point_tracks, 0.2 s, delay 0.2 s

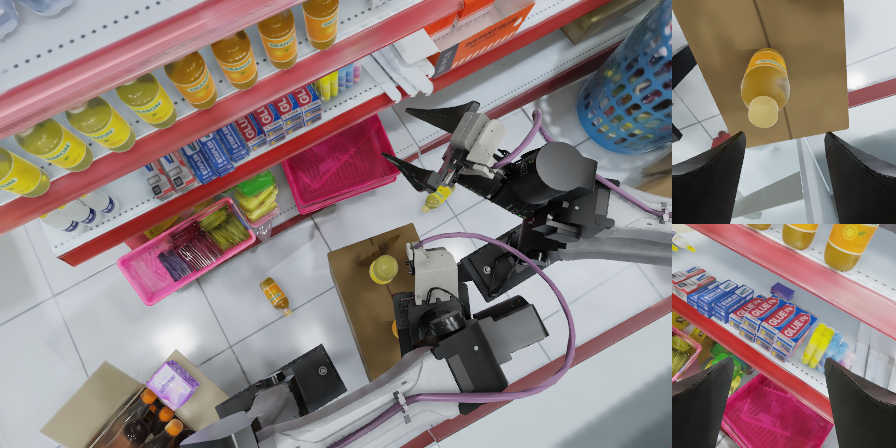R 94 -128 581, -87 -49 5, 49 -87 -5, 68. L 148 174 657, 1 -7 100, 99 -15 -2, 59. Camera 1229, 0 -21 -98
0: (475.9, 175.2, 0.576)
1: (386.5, 161.9, 0.584)
2: (417.0, 107.4, 0.579)
10: (446.5, 361.6, 0.537)
11: (451.3, 327.8, 0.656)
12: (403.1, 334.8, 0.658)

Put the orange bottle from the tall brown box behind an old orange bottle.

0: (476.0, 175.2, 0.576)
1: (386.5, 161.9, 0.584)
2: (416.9, 107.5, 0.579)
10: (432.9, 354.1, 0.573)
11: (436.3, 325.0, 0.694)
12: (391.3, 331.2, 0.692)
